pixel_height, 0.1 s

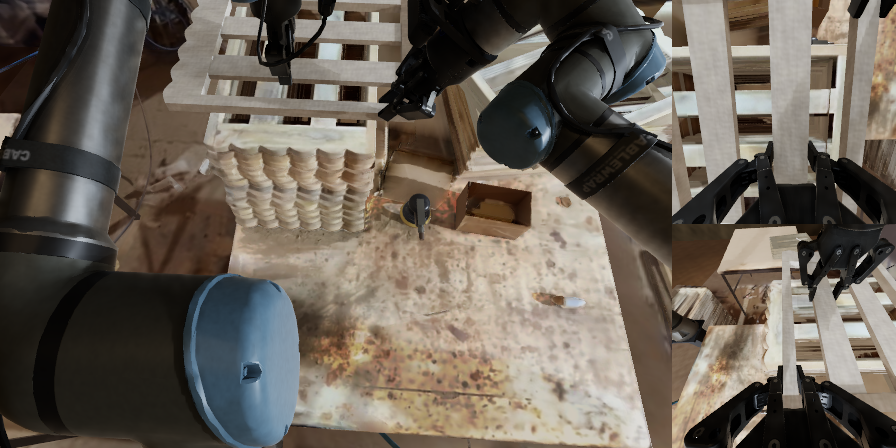R 72 484 419, -59 81 4, 6 0 100, 23. L -96 492 516, 0 100 0, -6 0 -100, 51. Camera 829, -2 91 41, 100 2 0

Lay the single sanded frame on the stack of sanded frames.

R388103343500500500478 L288065335500500500460
